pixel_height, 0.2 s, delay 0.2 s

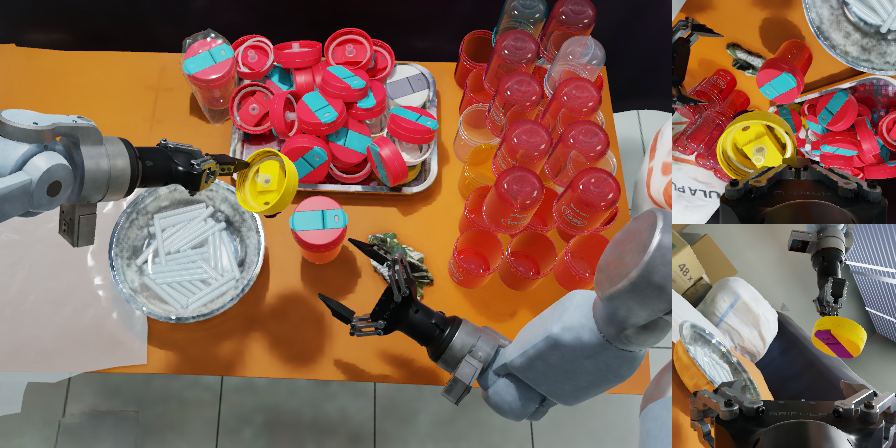R -5 921 306, -84 -8 53, 40 -75 53, 103. L -123 829 419, 69 64 35, -67 37 64, 1. Camera 1086, 0 93 37, 100 0 0

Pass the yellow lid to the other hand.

R342268183519491495501 L259187266501504479499
